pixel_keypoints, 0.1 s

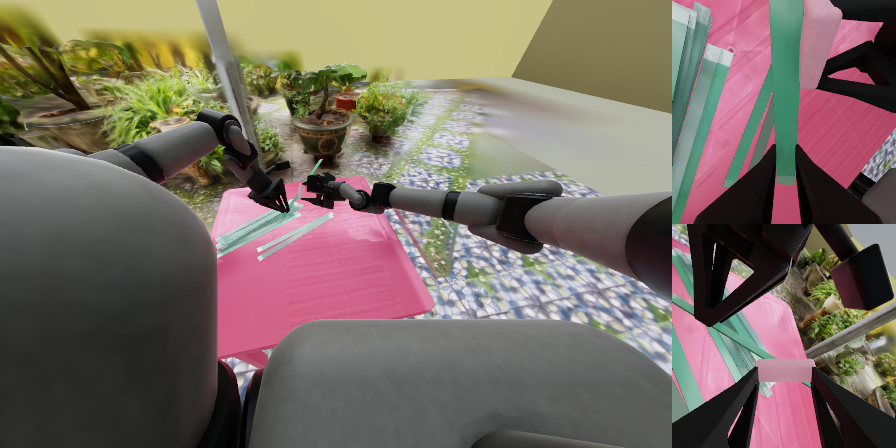R -99 -102 596, -91 -6 40, 7 -100 1, 43. L -156 -45 568, 45 62 65, 80 3 -59, 16. Base. Camera 500, 1 -69 -73

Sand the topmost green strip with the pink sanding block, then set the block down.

R503451503467458503468448502 L420433499451479509447479491
